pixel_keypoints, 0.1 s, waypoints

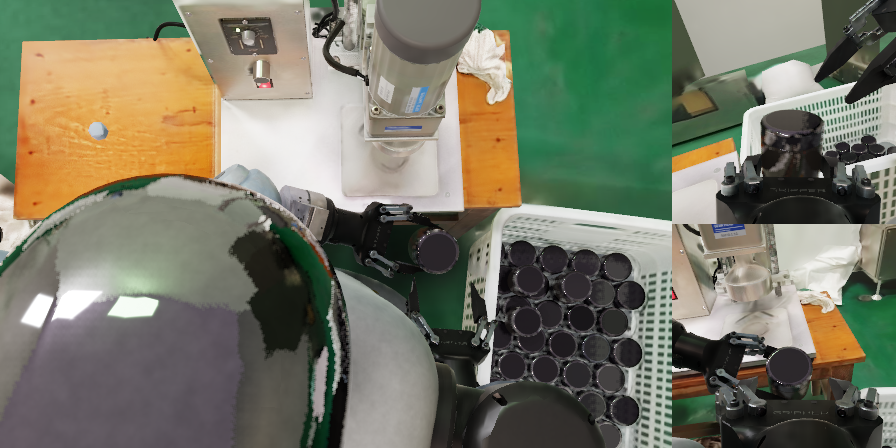R 147 83 885, 0 -75 66, 99 8 10, 80. L 143 37 961, 90 22 38, -26 96 7, 62. Camera 1461, 0 -16 -99

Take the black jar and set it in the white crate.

R617704498570583498643592498 L525512500590568499601505501
